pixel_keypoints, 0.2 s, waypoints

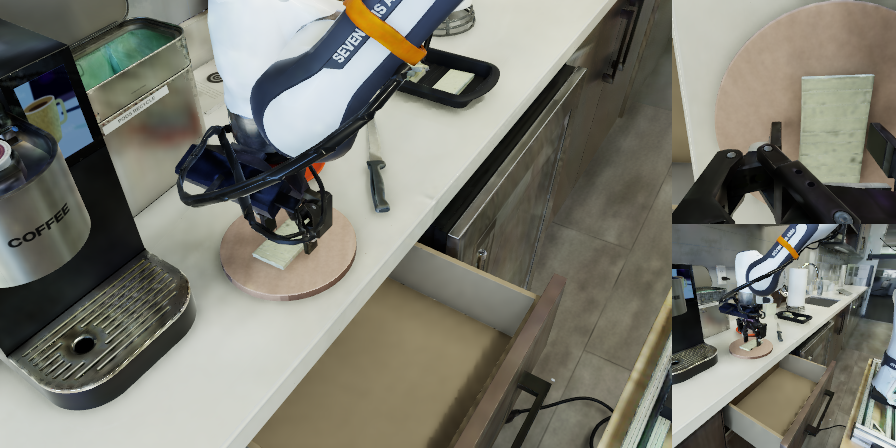R -62 17 806, 8 73 68, -82 -35 46, 66. Camera 790, -5 -73 -68

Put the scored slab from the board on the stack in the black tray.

R439417507476541507424504507
